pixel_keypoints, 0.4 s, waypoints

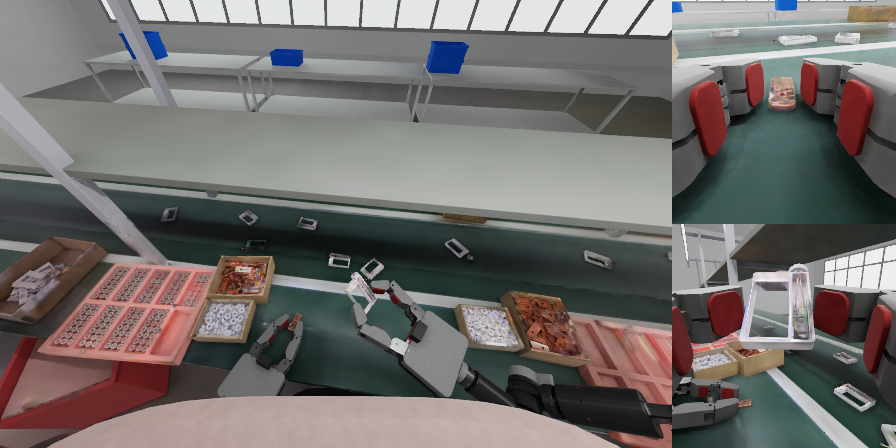R 67 184 587, -78 -55 29, 60 -56 57, 33. L -145 335 771, 40 -54 75, 91 33 -25, 38. Base. Camera 811, 1 -68 -73

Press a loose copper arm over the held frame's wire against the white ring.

R565652498521614504530596496 L437695501464649503453640500 B500500500
